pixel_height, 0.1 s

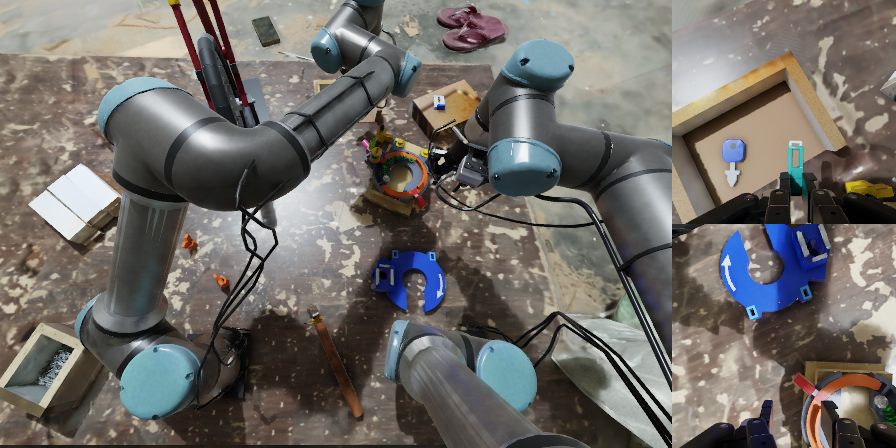R 270 562 319, 0 100 1, -92 0 40, 43. L 91 643 680, 8 98 16, 91 0 -41, 14. Camera 780, 2 93 36, 100 -2 0

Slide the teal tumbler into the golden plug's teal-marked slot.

R446183218500500500501 L364088192502500499486
